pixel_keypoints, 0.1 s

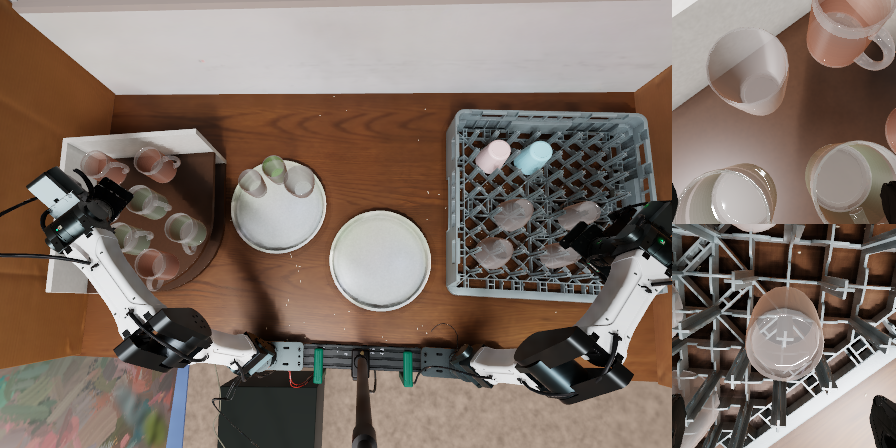R 555 63 843, 17 8 98, 70 69 -18, 81. L -528 -36 841, -42 -14 90, 58 -80 15, 89. Camera 1042, -6 -20 -98

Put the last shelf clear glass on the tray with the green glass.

R772541500724518501762567499 L236489498259453496231509498
